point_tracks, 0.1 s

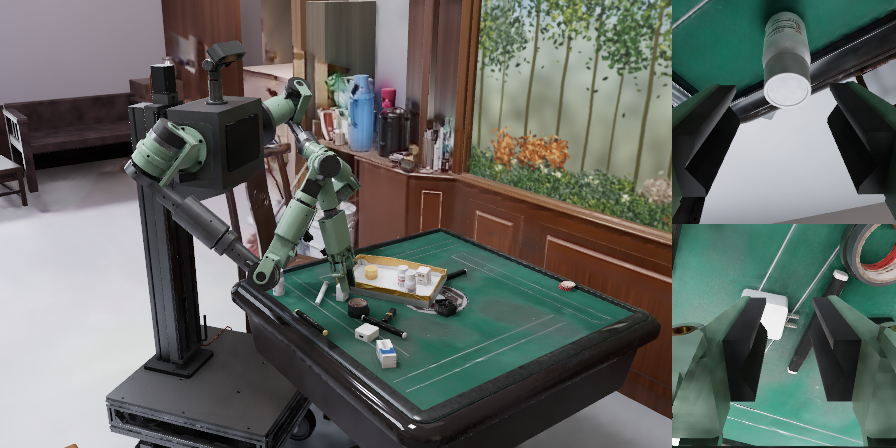R 32 160 1714, 23 95 23, 43 -31 85, 23. L -158 108 1909, -42 87 28, 7 33 -94, 46. Camera 866, 0 -94 -34
0: (337.8, 241.7, 1.687)
1: (344.7, 287.1, 1.696)
2: (351.4, 281.0, 1.732)
10: (298.9, 225.5, 1.876)
11: (282.6, 264.8, 1.878)
12: (282.8, 256.3, 1.940)

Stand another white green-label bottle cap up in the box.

0: (337.9, 241.7, 1.687)
1: (344.7, 287.3, 1.696)
2: (351.6, 280.8, 1.733)
10: (296.3, 232.7, 1.884)
11: (279.9, 271.7, 1.886)
12: (280.2, 263.2, 1.947)
